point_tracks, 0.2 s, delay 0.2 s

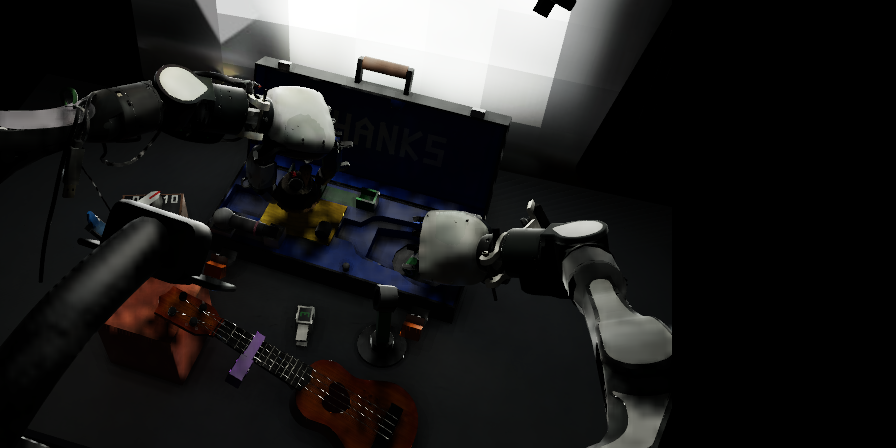R 174 58 1141, 1 61 79, -93 -29 24, 16, tips -48 -92 64, -48 -49 69, -30 -74 2, -42 -74 -12, -52 -71 -29. L -53 -53 1134, 5 72 69, 91 -31 26, 52, tips 9 -108 79, 10 -31 81, 18 -73 14, 36 -72 6, 55 -70 -2. Camera 938, 0 -64 -77
0: (474.1, 211.6, 1.046)
1: (476.6, 270.6, 1.136)
2: (451.1, 262.6, 1.145)
3: (-0.048, -0.092, 0.064)
4: (-0.048, -0.049, 0.069)
5: (-0.030, -0.074, 0.002)
6: (-0.042, -0.074, -0.012)
7: (-0.052, -0.071, -0.029)
10: (289.5, 113.2, 1.051)
11: (321.3, 177.4, 1.143)
12: (272.4, 193.0, 1.125)
13: (0.009, -0.108, 0.079)
14: (0.010, -0.031, 0.081)
15: (0.018, -0.073, 0.014)
16: (0.036, -0.072, 0.006)
17: (0.055, -0.070, -0.002)

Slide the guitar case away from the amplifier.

0: (474.1, 211.6, 1.046)
1: (471.2, 268.9, 1.138)
2: (456.4, 264.3, 1.143)
10: (287.3, 109.1, 1.047)
11: (312.1, 175.9, 1.136)
12: (278.5, 186.8, 1.124)
